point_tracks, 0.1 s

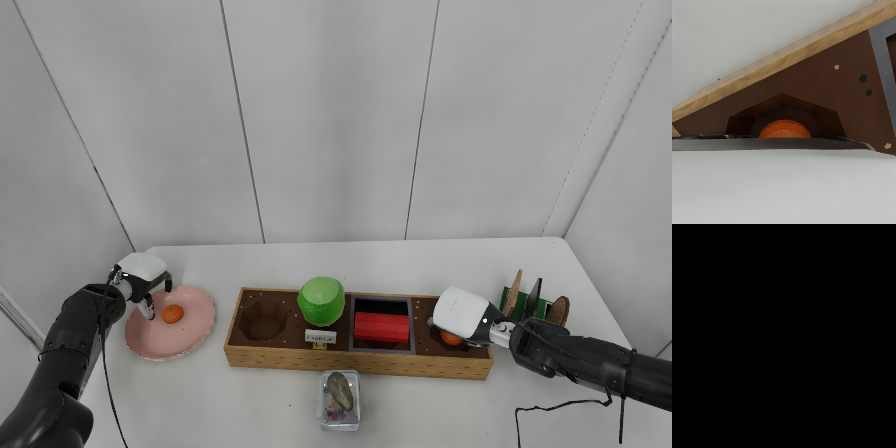R 248 236 873, 4 69 72, -88 -33 36, 47, tips -61 118 175, -55 188 167, -41 122 106, -58 127 97, -85 124 93. L -410 181 950, -9 71 70, 21 -67 71, 65, tips -4 110 189, -5 195 181, 5 124 115, 24 129 113, 45 130 116. Camera 834, -1 -74 -68
0: (462.8, 303.5, 0.786)
1: (467.8, 341.4, 0.861)
2: (437.2, 328.1, 0.885)
3: (-0.061, 0.118, 0.175)
4: (-0.055, 0.188, 0.167)
5: (-0.041, 0.122, 0.106)
6: (-0.058, 0.127, 0.097)
7: (-0.085, 0.124, 0.093)
10: (147.2, 269.3, 0.866)
11: (168.6, 287.7, 0.980)
12: (149.6, 317.3, 0.920)
13: (-0.004, 0.110, 0.189)
14: (-0.005, 0.195, 0.181)
15: (0.005, 0.124, 0.115)
16: (0.024, 0.129, 0.113)
17: (0.045, 0.130, 0.116)

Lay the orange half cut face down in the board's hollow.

0: (462.9, 305.1, 0.787)
1: (457.1, 338.1, 0.870)
2: (448.0, 334.2, 0.877)
4: (-0.055, 0.189, 0.167)
10: (150.0, 267.8, 0.873)
11: (169.7, 285.4, 0.989)
12: (148.5, 316.6, 0.923)
